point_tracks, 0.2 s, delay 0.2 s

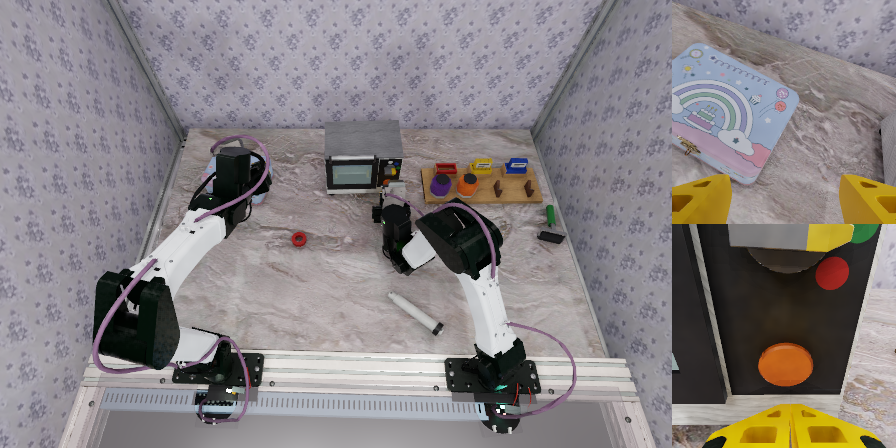R 147 -87 1061, 1 -76 65, 100 -2 -3, 0. L -209 -123 911, -4 -44 90, 95 -30 -10, 50. Camera 906, -2 -53 -85
0: (392.4, 225.7, 0.983)
1: (385.0, 193.1, 1.061)
2: (392.2, 192.9, 1.061)
10: (239.6, 190.7, 0.803)
11: (262.5, 168.2, 0.907)
12: (235.6, 177.3, 0.915)

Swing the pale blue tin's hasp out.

0: (395.0, 236.9, 0.946)
1: (384.3, 201.7, 1.023)
2: (398.4, 201.7, 1.022)
10: (239.6, 190.7, 0.803)
11: (262.6, 168.2, 0.907)
12: (235.5, 177.5, 0.915)
